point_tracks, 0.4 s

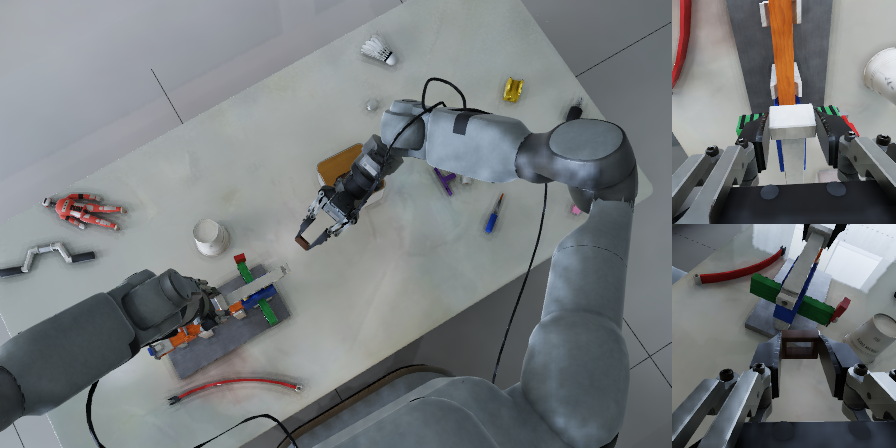R -60 32 1235, -64 66 39, -74 -67 -7, 31. L -215 152 1212, 22 10 97, -51 -84 21, 34. Camera 1365, 0 -24 -97
0: (344.7, 198.9, 1.188)
1: (314.6, 249.5, 1.237)
2: (295.1, 231.9, 1.233)
10: (196.0, 305.1, 1.096)
11: (216.7, 291.7, 1.218)
12: (230.0, 316.1, 1.206)

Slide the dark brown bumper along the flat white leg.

0: (360.5, 208.0, 1.194)
1: (315.2, 250.1, 1.220)
2: (309.0, 241.8, 1.222)
10: (196.0, 305.1, 1.096)
11: (220.9, 299.3, 1.214)
12: (225.8, 308.3, 1.210)
